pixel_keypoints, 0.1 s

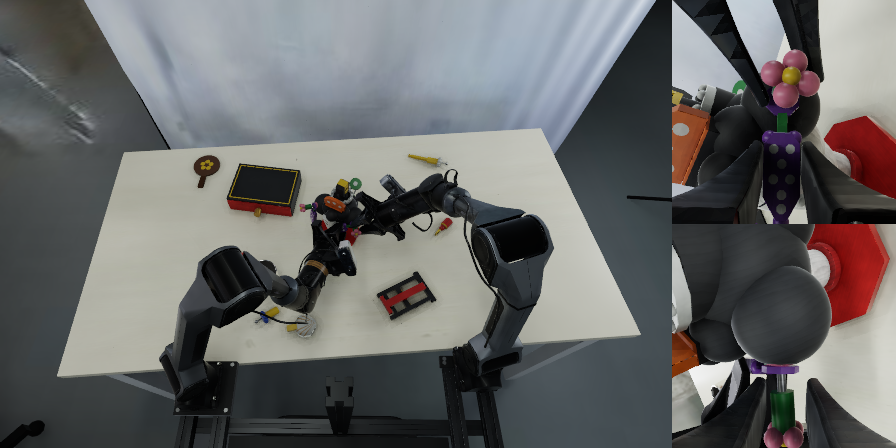R 58 5 946, -70 32 64, 67 59 44, 21. L 10 17 959, 43 -63 65, 30 78 55, 19. Camera 934, -1 -53 -85

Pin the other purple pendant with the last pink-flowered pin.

R574471485527485485540504488 L482560499507522503501498496
